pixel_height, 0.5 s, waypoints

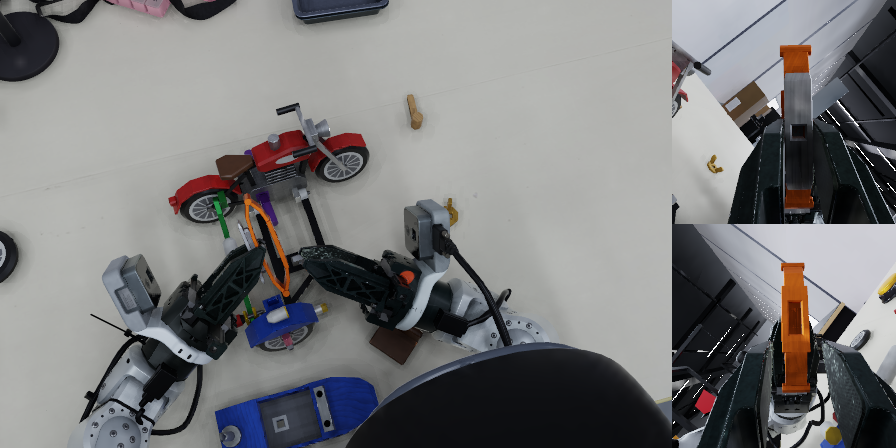R -20 559 169, -90 -36 25, -15 79 59, 28. L -70 546 173, 64 -37 67, 17 -79 -59, 14. Camera 684, 0 94 34, 100 0 0

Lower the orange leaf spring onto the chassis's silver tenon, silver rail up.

R361292106510516468501 L255249145503511527486
